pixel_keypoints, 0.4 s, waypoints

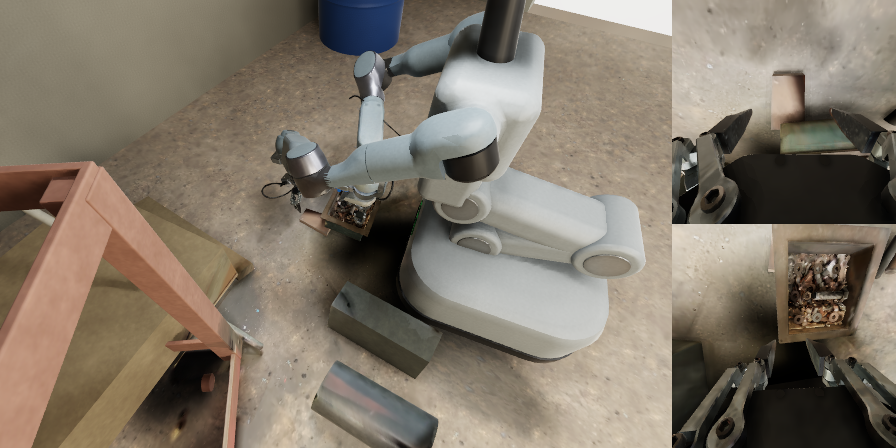R 94 -18 1211, 3 41 91, 34 -86 38, 45. L -119 -83 1338, 12 62 78, 46 -73 51, 100. Camera 1158, 0 -57 -82

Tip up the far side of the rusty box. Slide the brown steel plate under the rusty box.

R527469509523504509529478510 L465438500479453502462487498
